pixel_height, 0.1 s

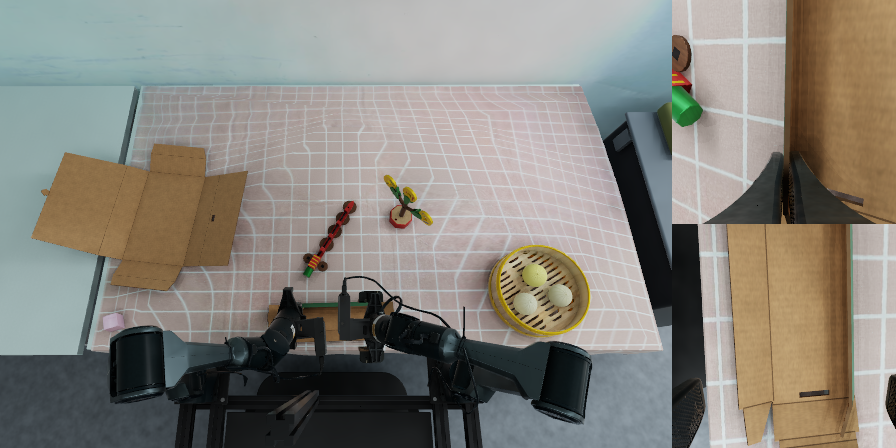R 60 950 103, -25 95 18, 0 -18 98, 99. L -99 993 150, 16 85 50, 3 50 -86, 2. Camera 1016, 0 94 35, 100 0 0

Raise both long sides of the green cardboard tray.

R363324065501500500500 L298307020501501501498
